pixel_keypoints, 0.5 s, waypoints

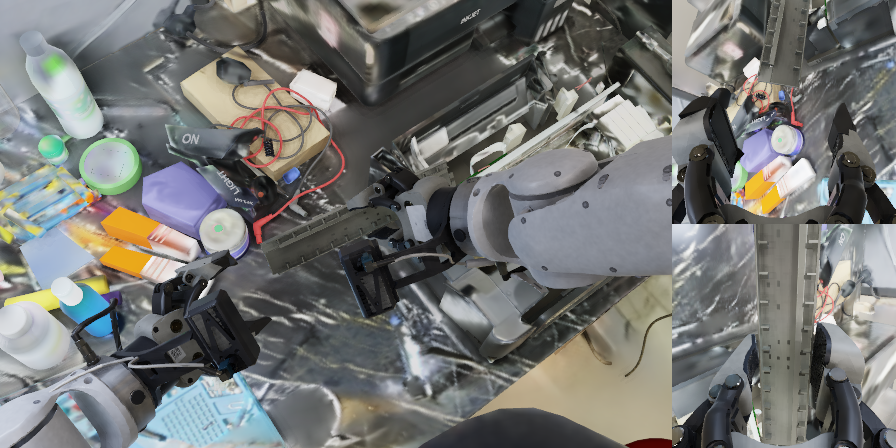R 37 -10 773, -63 -1 77, -36 -88 -31, 42. L -99 69 724, 59 -53 61, 47 84 27, 70. Camera 947, 0 -42 -91

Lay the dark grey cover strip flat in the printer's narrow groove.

R615487500539513497526460503 L330678499436630499403524497
